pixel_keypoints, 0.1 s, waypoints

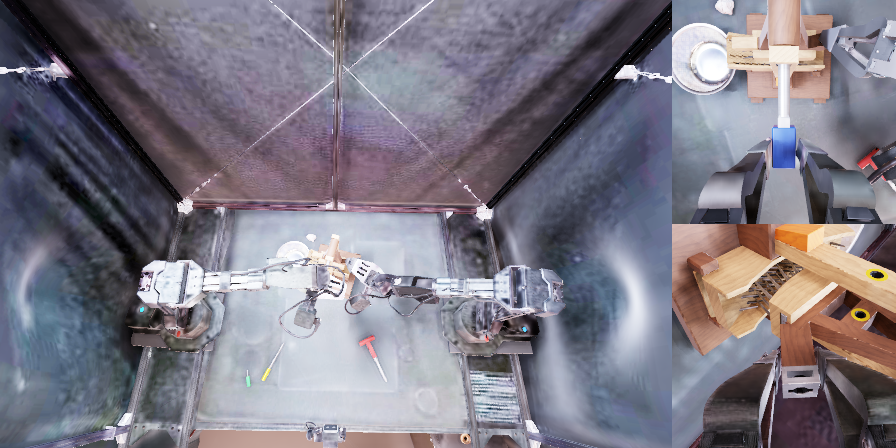R 48 125 1049, -57 -19 80, -66 -47 -58, 22. L -41 167 928, 4 23 97, 96 26 -11, 20. Camera 1142, 1 -42 -91

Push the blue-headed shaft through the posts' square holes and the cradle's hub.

R539575500518560497512555504 L482576506490582506481579504
